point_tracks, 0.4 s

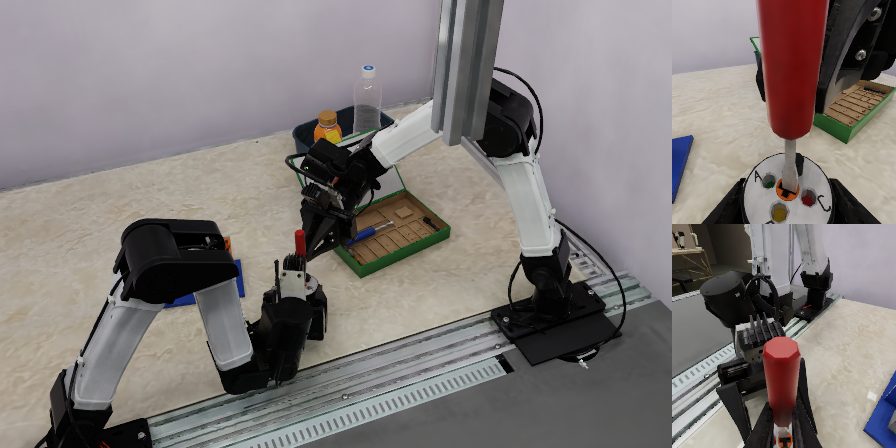R -53 50 1151, -49 71 -51, -86 -31 40, 15. L -58 115 1188, 14 -52 84, 99 8 -12, 56. Camera 909, -1 -77 -64
0: (339.8, 204.3, 1.212)
1: (313.5, 257.3, 1.144)
2: (295.9, 250.4, 1.158)
10: (288.3, 335.9, 1.087)
11: (324.0, 292.4, 1.184)
12: (280.6, 288.3, 1.193)

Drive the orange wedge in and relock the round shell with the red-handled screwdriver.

0: (339.3, 203.7, 1.212)
1: (309.5, 255.4, 1.147)
2: (299.4, 251.5, 1.155)
10: (288.2, 335.9, 1.087)
11: (312.3, 291.3, 1.186)
12: (292.2, 289.4, 1.190)
